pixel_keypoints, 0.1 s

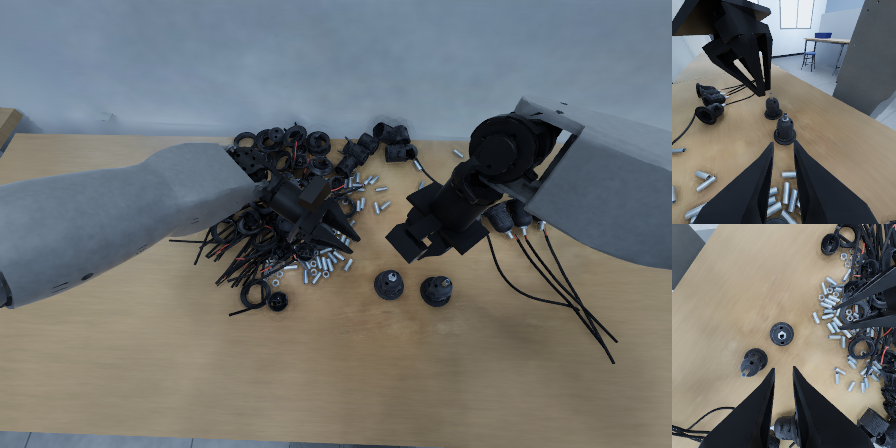R 128 39 475, -26 58 77, -60 -72 34, 21. L 24 32 510, 82 57 2, -53 77 -35, 24. Base. Head 0 62. Camera 573, -1 -42 -91

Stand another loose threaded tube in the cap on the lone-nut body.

R629457498594549497574517500 L456467500506546498522511502 B500500500 E500500
